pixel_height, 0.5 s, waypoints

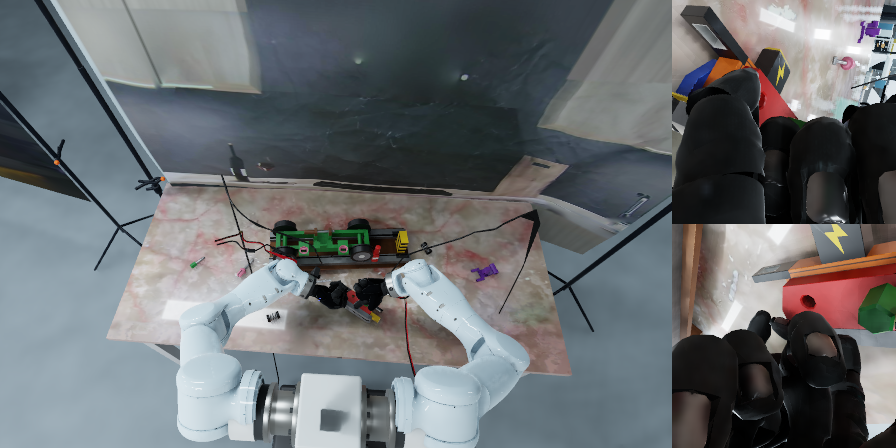R 97 1209 456, -2 100 0, 100 2 -9, 28, tips -31 -124 201, -7 -160 189, -6 -127 125, 12 -123 117, 18 -112 91. L 28 1236 492, 42 85 32, 82 -21 -54, 0, tips 14 143 198, 14 135 183, 4 121 123, 13 120 110, 29 119 94. Camera 1274, 0 84 54, 100 0 0

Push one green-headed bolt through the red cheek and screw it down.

R366303057500462497503t500500500i501501499m500500500 L344295039500499500500t500500500i500501501l500500500
